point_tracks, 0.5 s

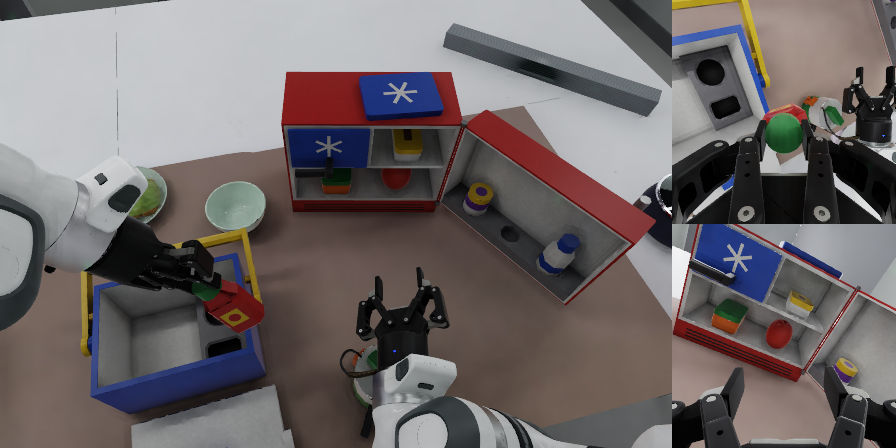R 105 88 715, 5 -76 65, 90 -24 -36, 69. L -185 82 597, 46 41 78, 89 -24 -40, 37. Camera 834, 0 -55 -83
0: (402.5, 345.3, 0.637)
1: (374.2, 282.4, 0.731)
2: (425.2, 271.9, 0.699)
10: (130.1, 252.2, 0.502)
11: (218.7, 279.4, 0.585)
12: (187.6, 286.8, 0.608)

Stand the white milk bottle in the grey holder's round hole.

0: (433.5, 332.2, 0.649)
1: (418.0, 268.8, 0.744)
2: (471.4, 273.4, 0.711)
10: (130.0, 252.0, 0.506)
11: (206.1, 280.9, 0.599)
12: (194.9, 283.3, 0.606)
